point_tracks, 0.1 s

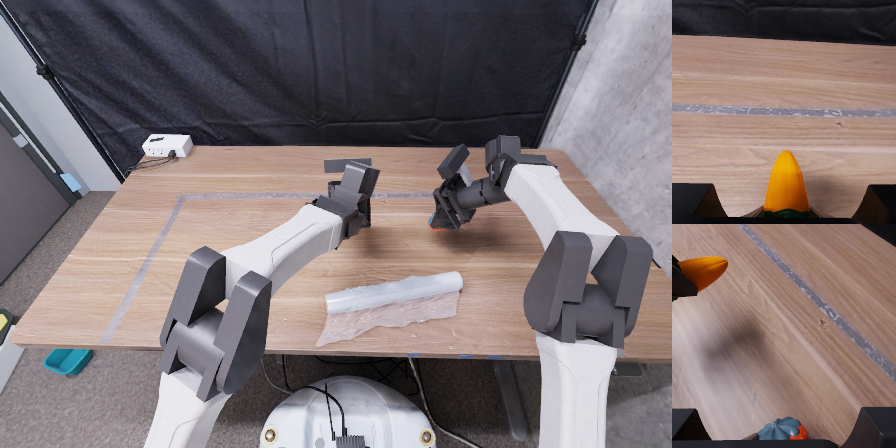R 246 -8 764, -59 16 79, 57 -61 55, 39. L 32 -15 757, 4 -24 97, 100 -3 -5, 35. Camera 641, 0 -69 -73
0: (487.6, 210.7, 0.669)
1: (434.1, 228.1, 0.748)
2: (443.9, 213.3, 0.780)
10: (349.8, 230.9, 0.641)
11: (361.2, 217.3, 0.756)
12: (338.1, 218.0, 0.758)

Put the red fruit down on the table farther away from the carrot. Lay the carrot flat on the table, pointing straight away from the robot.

0: (485.1, 219.3, 0.698)
1: (437.7, 229.3, 0.790)
2: (441.3, 224.6, 0.801)
10: (353.7, 244.3, 0.671)
11: (356.7, 234.7, 0.789)
12: (348.6, 234.5, 0.790)
